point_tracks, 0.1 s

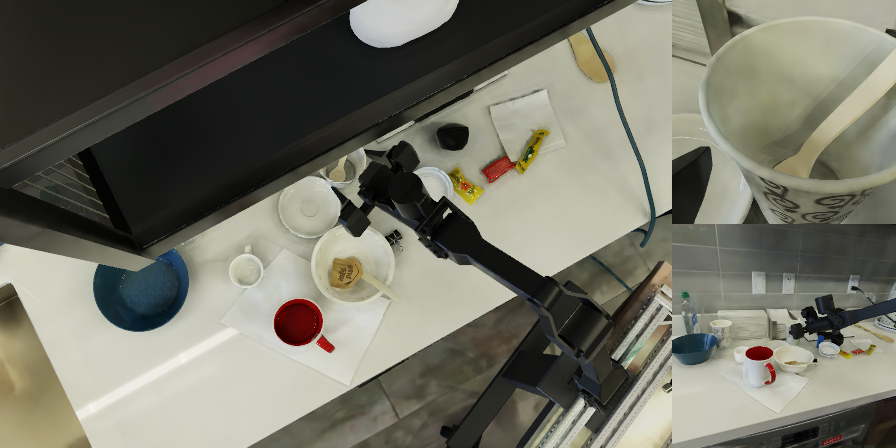R 29 -95 1295, -68 -47 56, 63 -77 11, 85. Camera 1358, 0 -14 -99
0: (399.6, 202.1, 1.228)
1: (333.9, 194.3, 1.289)
2: (369.6, 150.7, 1.301)

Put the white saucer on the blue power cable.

0: (416.9, 213.0, 1.185)
1: (348.4, 204.8, 1.247)
2: (384.6, 159.0, 1.257)
